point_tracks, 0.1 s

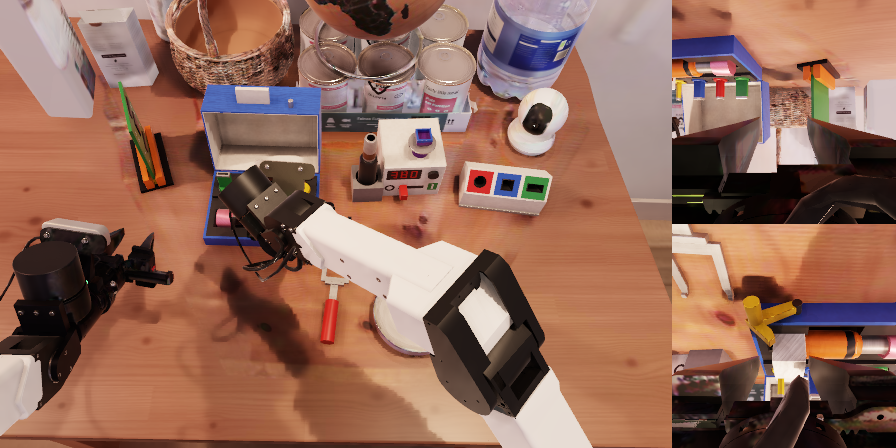R -62 -11 840, 3 -14 99, -100 -4 3, 48. L -280 20 751, 14 -52 84, -99 -15 7, 41. Camera 778, 1 -49 -87
0: (286.7, 228.7, 0.722)
1: (318.0, 218.1, 0.840)
2: (274.5, 216.2, 0.841)
10: (90.1, 292.0, 0.650)
11: (114.1, 234.8, 0.753)
12: (156.3, 241.5, 0.749)

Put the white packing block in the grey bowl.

0: (285.8, 225.4, 0.724)
1: (307.3, 214.7, 0.842)
2: (280.6, 213.8, 0.843)
10: (89.9, 291.9, 0.650)
11: (114.4, 234.8, 0.753)
12: (155.8, 241.4, 0.749)
